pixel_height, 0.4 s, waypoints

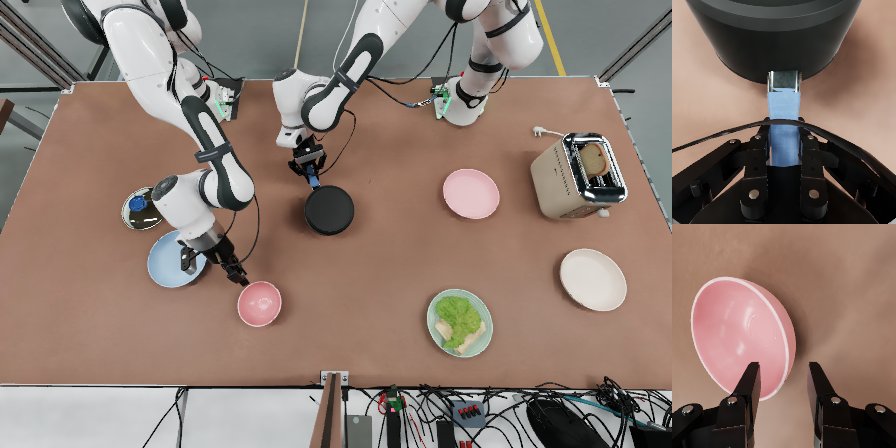R -294 841 127, 26 86 -44, -44 51 74, 36. L -98 878 488, 13 92 -38, -93 -3 -37, 29. Camera 940, -1 94 33, 100 1 0

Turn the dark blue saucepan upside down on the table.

R244278098500500500499 L323179036484511491471
